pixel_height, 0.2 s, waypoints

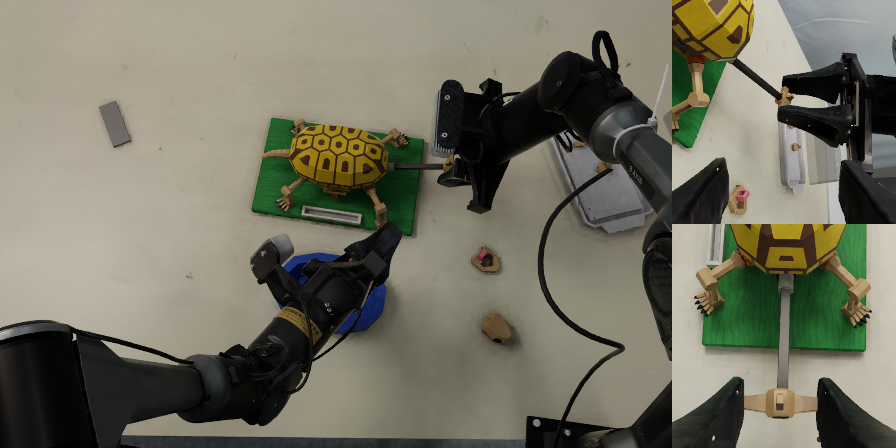R 132 771 346, -44 90 5, 16 2 99, 41. L 36 732 230, 59 29 76, 41 -91 4, 59. Camera 865, -1 94 33, 100 1 0

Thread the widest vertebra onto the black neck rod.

R440162092501500500494 L375243133500500500501
